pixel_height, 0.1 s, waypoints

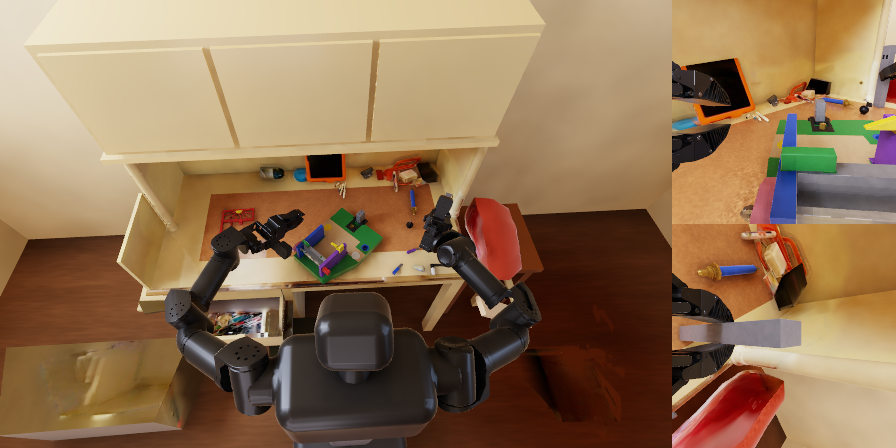R 391 1139 806, 37 51 78, 90 0 -43, 22. L -153 1134 792, 66 34 67, -23 94 -25, 21. Camera 1249, -1 83 55, 100 1 0

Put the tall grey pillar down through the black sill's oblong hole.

R444208145501501499478 L300216114500500500501
